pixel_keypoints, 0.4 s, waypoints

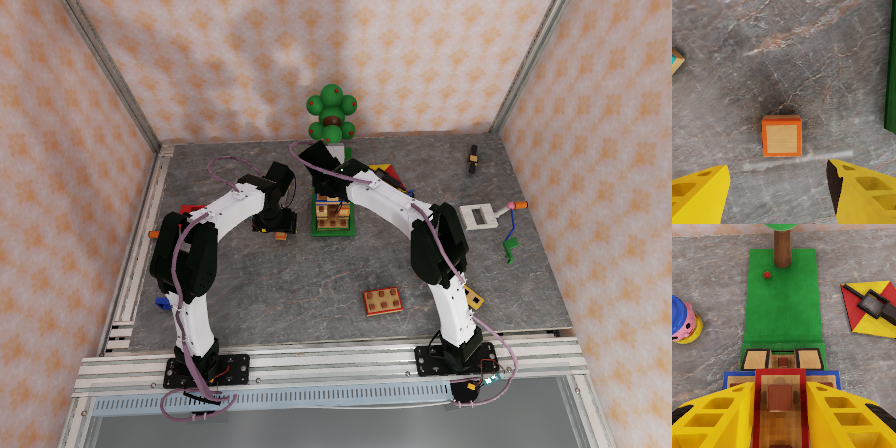R -10 -119 1012, -2 -17 98, 100 -1 1, 31. L -165 12 1044, 1 36 93, 100 6 -3, 60. Camera 956, 0 -52 -85

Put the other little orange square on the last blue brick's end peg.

R497439499493435499501435499 L438489530459514527429511527
